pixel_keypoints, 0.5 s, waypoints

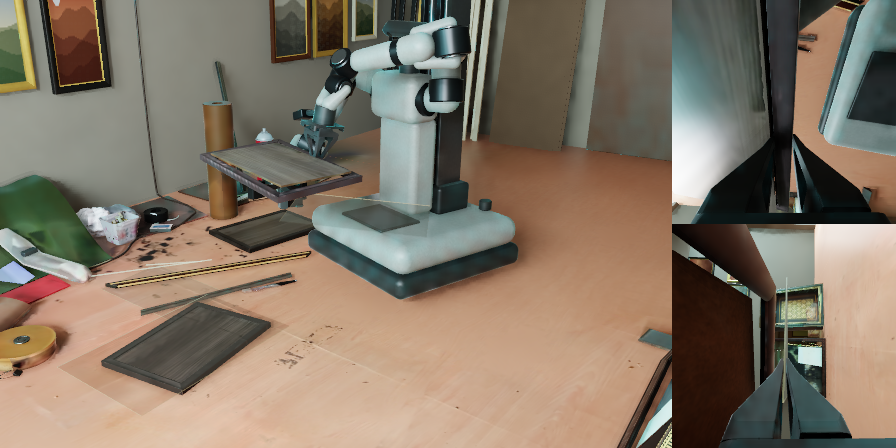R -84 -66 1600, 36 30 -88, -2 95 31, 3. L -51 -179 1758, -19 93 32, 75 -7 65, 20. Camera 883, 0 -94 -34

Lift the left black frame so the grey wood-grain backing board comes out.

R452442498467455498466464497 L489333500484399496478400504
